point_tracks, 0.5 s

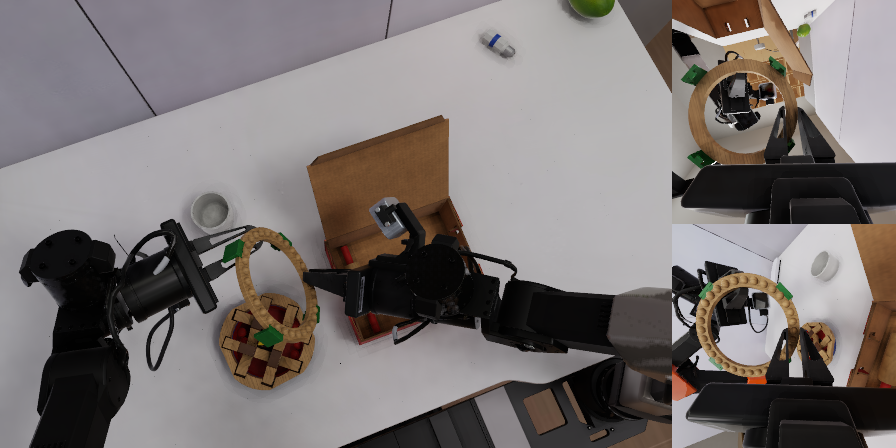R -27 64 686, -90 -10 42, 43 -6 90, 15. L -97 16 637, 86 -42 29, -45 -89 2, 15. Camera 843, 0 -26 -97
0: (408.3, 292.0, 0.636)
1: (306.9, 279.1, 0.670)
2: (320.4, 274.8, 0.702)
10: (148.2, 286.9, 0.602)
11: (243.0, 224.1, 0.637)
12: (257.0, 252.3, 0.637)

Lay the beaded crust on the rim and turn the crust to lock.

0: (407.6, 292.8, 0.635)
1: (309.0, 278.6, 0.676)
2: (316.6, 276.0, 0.694)
10: (146.0, 287.5, 0.602)
11: (238.4, 219.3, 0.637)
12: (257.7, 258.0, 0.636)
